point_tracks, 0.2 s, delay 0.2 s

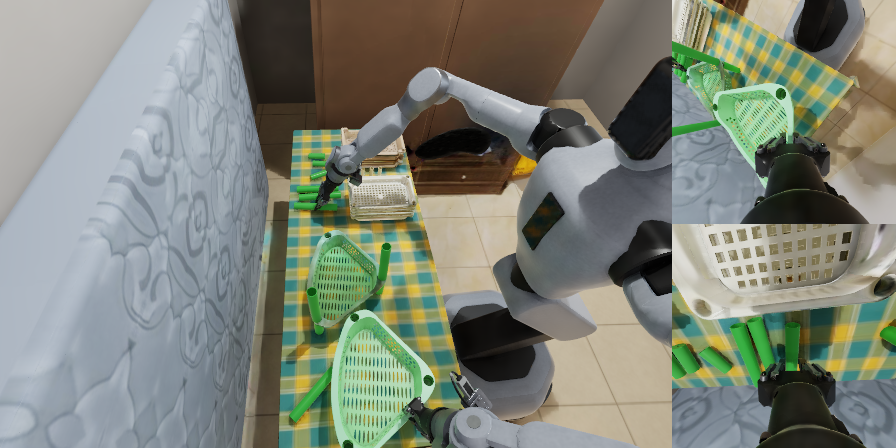R -81 -72 1431, -42 54 73, -4 80 -60, 28. L 168 454 847, -22 34 91, 60 78 -14, 14. Camera 1119, 0 -60 -80
0: (327.8, 188.4, 1.343)
1: (316.4, 201.9, 1.445)
2: (315.6, 211.0, 1.416)
10: (429.1, 421.2, 0.737)
11: (410.4, 418.7, 0.844)
12: (401.4, 406.4, 0.849)

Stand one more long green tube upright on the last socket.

0: (327.8, 186.6, 1.334)
1: (316.2, 203.0, 1.428)
2: (315.8, 206.8, 1.416)
10: (429.2, 421.2, 0.737)
11: (408.5, 416.0, 0.845)
12: (403.3, 408.9, 0.848)
